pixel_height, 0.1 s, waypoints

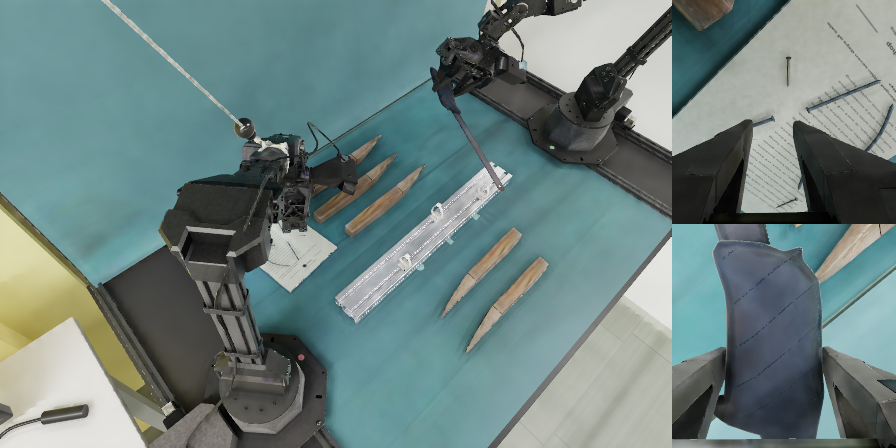R 241 629 782, -49 86 -10, -83 -50 -22, 47. L -83 727 510, -1 100 0, 10 0 -99, 20. Camera 792, 0 83 56, 100 0 0

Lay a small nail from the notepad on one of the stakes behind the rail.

R440088154500496478456 L297222058498502500500
